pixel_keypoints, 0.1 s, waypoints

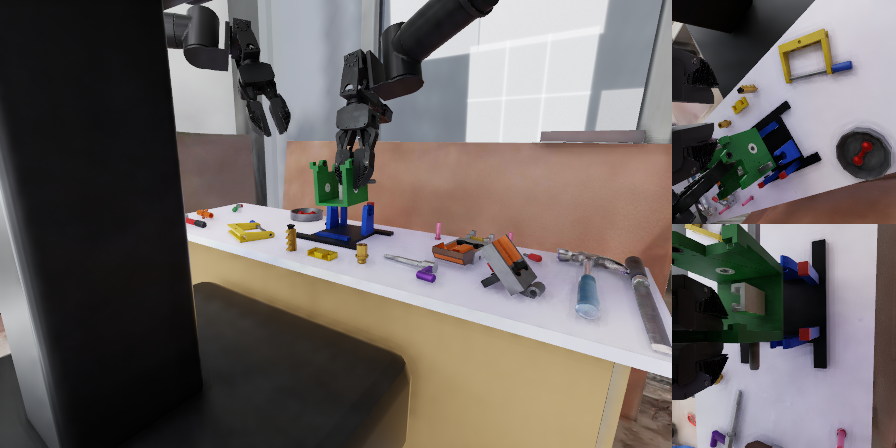R 37 -91 760, -8 100 0, 83 7 -55, 10. L -144 -218 805, 35 92 -16, 89 -27 37, 20. Camera 231, 0 -97 -25

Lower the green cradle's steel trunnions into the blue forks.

R521357499514438496521438503 L422294499447358501429362498
